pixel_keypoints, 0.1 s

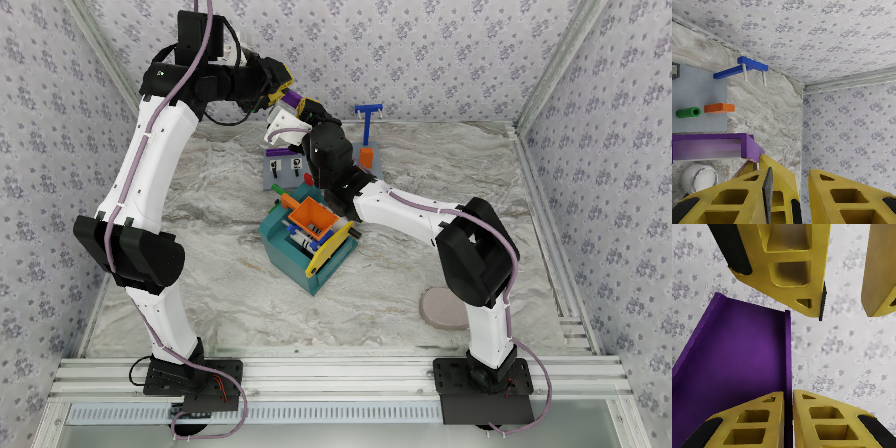R -65 -245 755, -28 -86 42, 58 -50 -64, 3. L -99 -270 710, 67 -25 70, 56 -45 -69, 17. Camera 855, -1 -50 -86

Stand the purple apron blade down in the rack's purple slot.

R484391500467327497471320503 L400298542456292541445315543
